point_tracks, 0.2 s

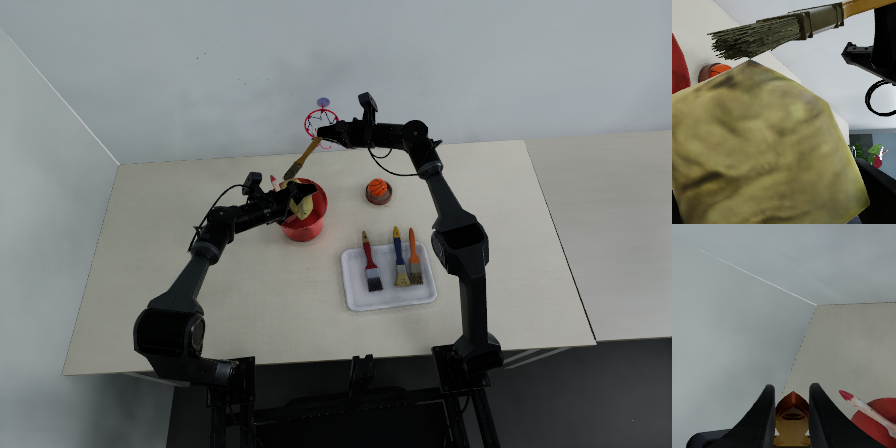R -28 -225 944, -93 -13 34, 34 6 94, 18. L -83 -65 944, 73 -30 61, 47 -43 -77, 85. Camera 1071, -2 -47 -88
0: (371.1, 135.9, 0.903)
1: (321.6, 131.2, 0.926)
2: (327.3, 135.5, 0.962)
10: (261.3, 211.3, 0.870)
11: (311.5, 187.2, 0.903)
12: (294.4, 207.8, 0.984)

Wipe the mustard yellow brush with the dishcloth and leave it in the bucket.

0: (371.1, 135.9, 0.903)
1: (322.5, 131.8, 0.931)
2: (326.5, 134.8, 0.957)
10: (260.9, 211.6, 0.873)
11: (309.8, 189.1, 0.911)
12: (295.4, 207.0, 0.980)
